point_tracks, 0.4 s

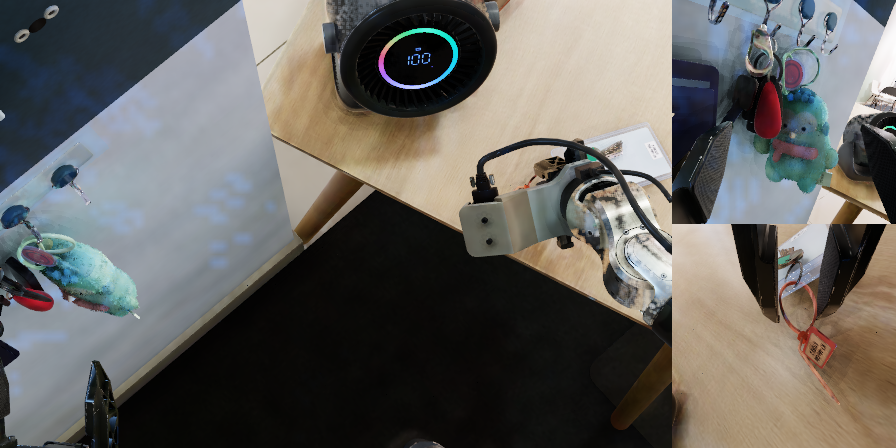R 208 -44 965, -14 -22 96, 26 93 25, 23. L -222 113 747, 2 -99 -12, 97 5 -25, 80. Camera 974, 0 -17 -99
0: (594.9, 204.7, 0.849)
1: (542.8, 159.3, 0.960)
2: (551.5, 200.1, 0.970)
10: (49.2, 521.3, 0.762)
11: (105.3, 377.1, 0.735)
12: (-11.1, 366.1, 0.760)

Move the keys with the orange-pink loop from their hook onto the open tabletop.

0: (599.8, 204.1, 0.857)
1: (552.2, 168.0, 0.970)
2: (556.0, 187.0, 0.975)
10: (49.1, 521.4, 0.762)
11: (105.2, 377.1, 0.735)
12: (-11.3, 366.1, 0.760)
